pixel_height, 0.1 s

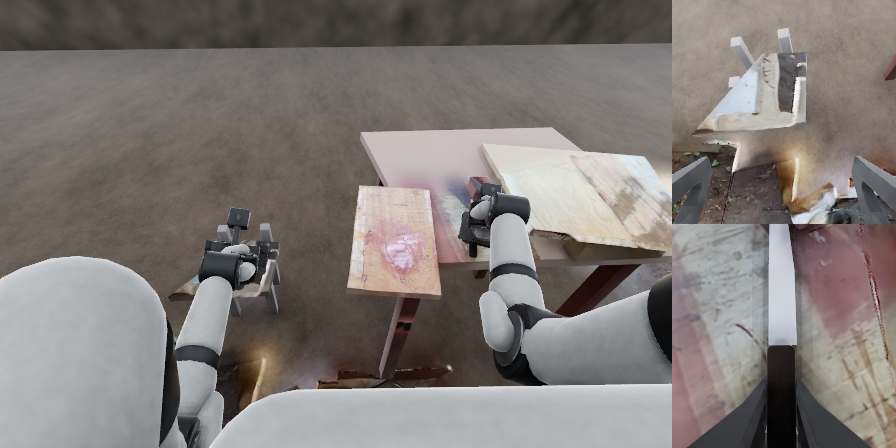R 352 614 560, 15 84 53, 96 1 -28, 17. L -226 632 513, -12 69 72, 99 17 0, 89. Base. Camera 629, 1 72 70, 100 -1 0

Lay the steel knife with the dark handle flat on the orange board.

R477232031499500500483 L241254000500500500500 B500500500
